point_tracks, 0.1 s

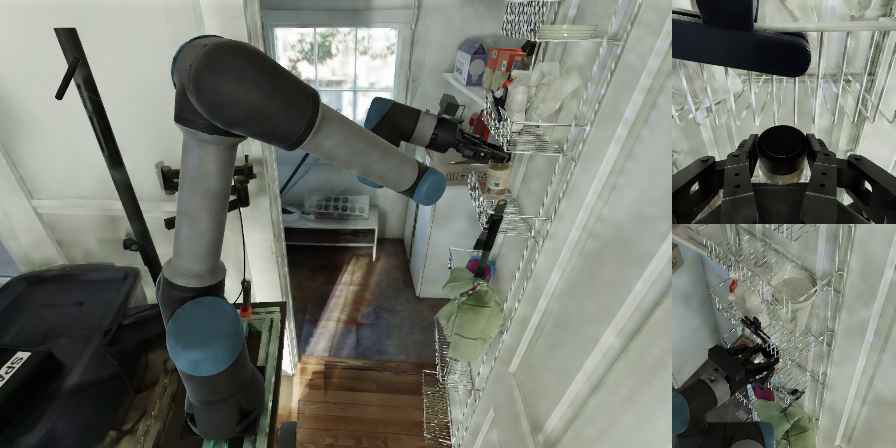R 361 -160 735, 95 31 0, -18 53 -83, 42. Camera 659, 0 -84 -54
0: (445.5, 136.5, 0.736)
1: (493.1, 148.5, 0.761)
2: (499.4, 158.1, 0.710)

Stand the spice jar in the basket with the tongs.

0: (450.9, 139.1, 0.738)
1: (499.4, 155.3, 0.749)
2: (501.6, 158.8, 0.731)
